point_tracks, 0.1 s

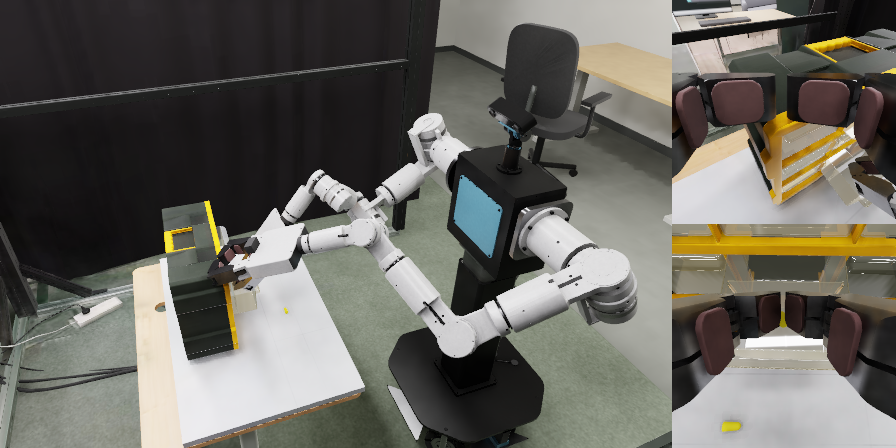R -318 209 1623, -58 77 27, -31 -52 80, 15. L -344 111 1345, -91 21 36, 20 -54 82, 0. Base. Camera 1174, 0 -83 -56
0: (258.0, 260.6, 1.591)
1: (238.9, 291.7, 1.609)
2: (237.1, 284.9, 1.638)
10: (246.0, 257.0, 1.302)
11: (209.7, 263.0, 1.353)
12: (206.7, 267.5, 1.337)
base: (0.000, 0.000, 0.000)

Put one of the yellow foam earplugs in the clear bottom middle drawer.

0: (257.8, 261.3, 1.594)
1: (238.8, 292.2, 1.613)
2: (237.0, 285.4, 1.641)
10: (246.0, 257.1, 1.302)
11: (209.7, 263.0, 1.353)
12: (206.7, 267.5, 1.337)
